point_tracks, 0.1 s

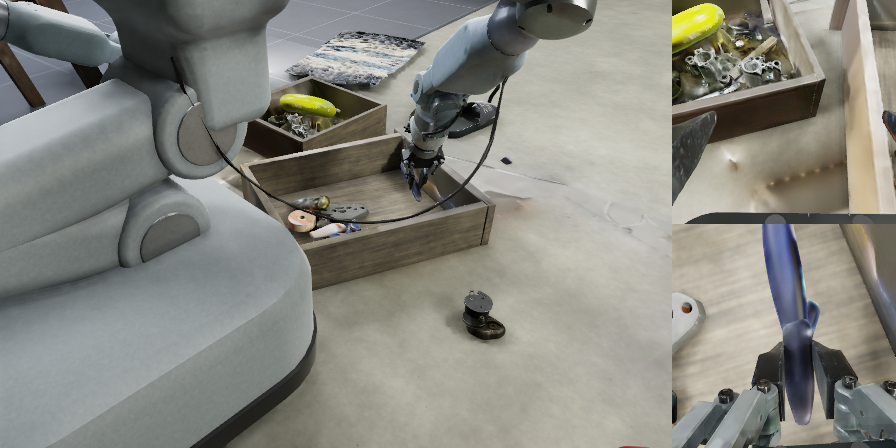R 181 -87 1262, -4 56 83, 100 -4 7, 19. L -223 -295 1349, 72 22 66, 49 50 -71, 101. Camera 775, 0 -81 -59
0: (423.9, 151.5, 1.162)
1: (406.5, 186.6, 1.260)
2: (423.2, 186.0, 1.263)
10: (202.5, 85.0, 1.270)
11: (255.1, 112.7, 1.306)
12: (236.5, 95.7, 1.392)

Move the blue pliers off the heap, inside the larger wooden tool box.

0: (439.4, 157.3, 1.176)
1: (424.0, 191.8, 1.274)
2: (432.2, 191.0, 1.277)
